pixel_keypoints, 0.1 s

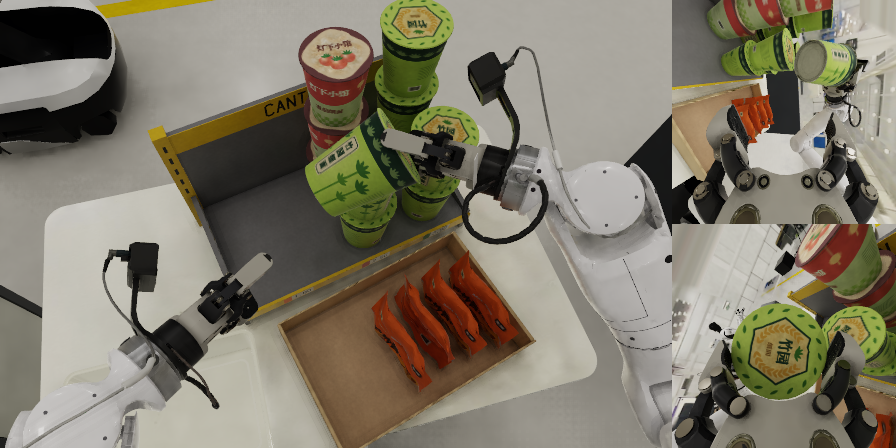R 69 -102 597, -91 -31 26, 29 -4 96, 115. L -98 64 590, 60 -56 57, 36 -45 -82, 103. Camera 897, 0 -46 -89

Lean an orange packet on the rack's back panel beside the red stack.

R669376476559346544581351467 L376675512470561548432627525
